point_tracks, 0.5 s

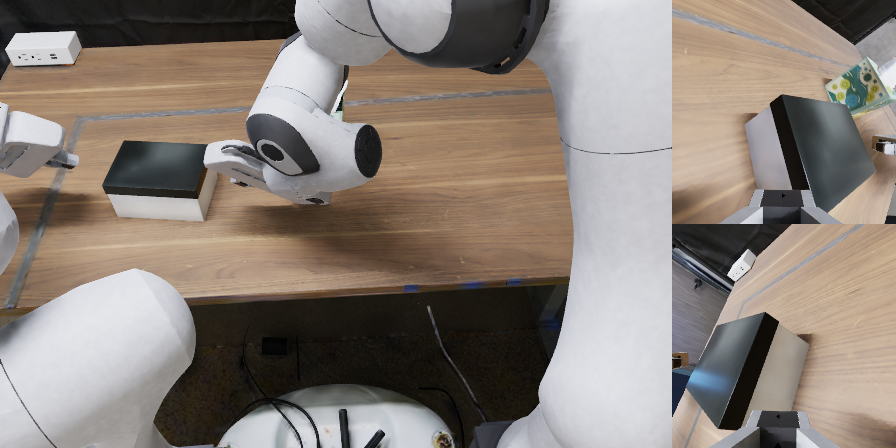R -157 -74 924, -71 7 70, 69 26 67, 0. L -445 -104 925, 74 21 64, 68 -17 -72, 0. Camera 745, -1 -64 -76
0: (288.8, 169.3, 0.840)
1: (236.9, 177.7, 0.918)
2: (246.6, 181.5, 0.931)
10: (-13.0, 139.8, 0.848)
11: (71.1, 160.2, 0.918)
12: (67.1, 163.2, 0.933)

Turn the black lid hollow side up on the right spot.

0: (267.2, 172.7, 0.852)
1: (220.4, 181.4, 0.933)
2: (230.5, 183.9, 0.947)
10: (5.1, 155.4, 0.875)
11: (86.4, 170.8, 0.944)
12: (82.7, 172.6, 0.959)
